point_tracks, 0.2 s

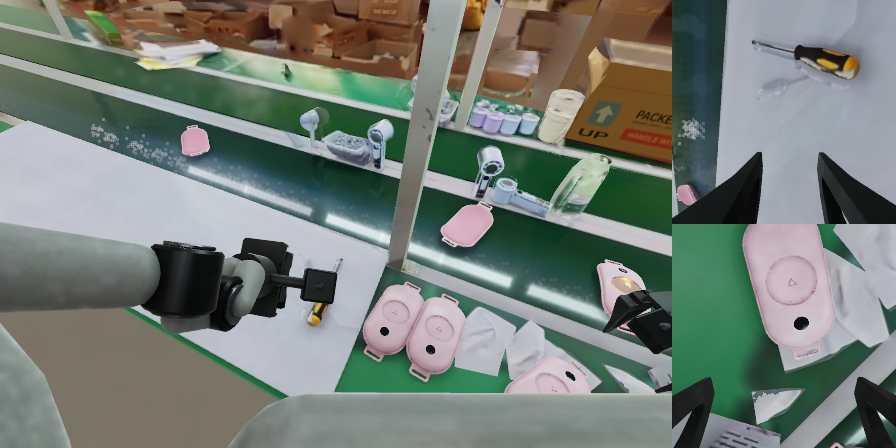R 445 196 491, -28 72 64, -26 -70 67, 89. L -88 89 541, 21 19 96, -14 98 -16, 34. Base. Camera 630, 0 -70 -71
0: (718.9, 311.6, 0.415)
1: (670.6, 394.2, 0.455)
2: (606.9, 323.3, 0.528)
10: (247.9, 275.6, 0.426)
11: (279.0, 295.2, 0.537)
12: (284.7, 261.8, 0.545)
base: (0.000, 0.000, 0.000)

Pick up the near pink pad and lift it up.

0: (695.9, 312.4, 0.429)
1: (655.9, 394.2, 0.467)
2: (590.9, 325.6, 0.540)
10: (247.8, 275.8, 0.426)
11: (279.0, 295.5, 0.537)
12: (284.7, 261.5, 0.545)
